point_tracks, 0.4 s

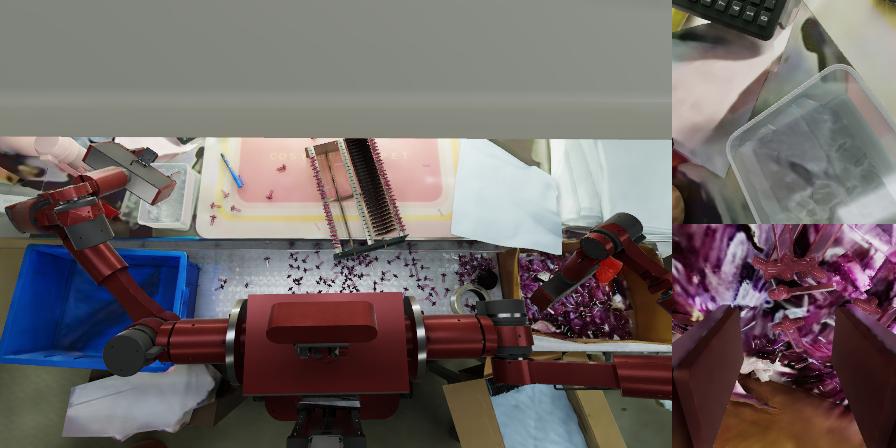R 586 209 928, 17 57 81, 85 -50 17, 36. L -439 -147 832, 1 -33 94, 80 56 19, 92. Base. Camera 1036, 0 -28 -96
0: (565.5, 281.2, 0.831)
1: (541.2, 305.4, 0.924)
2: (556.3, 294.4, 0.933)
10: (129.3, 173.7, 0.719)
11: (178.2, 177.9, 0.843)
12: (137.2, 150.8, 0.822)
base: (0.000, 0.000, 0.000)

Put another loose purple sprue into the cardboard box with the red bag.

0: (573.4, 264.3, 0.786)
1: (548.6, 294.9, 0.871)
2: (564.7, 284.4, 0.882)
10: (129.3, 173.7, 0.719)
11: (178.2, 177.9, 0.843)
12: (137.3, 150.8, 0.822)
base: (0.000, 0.000, -0.001)
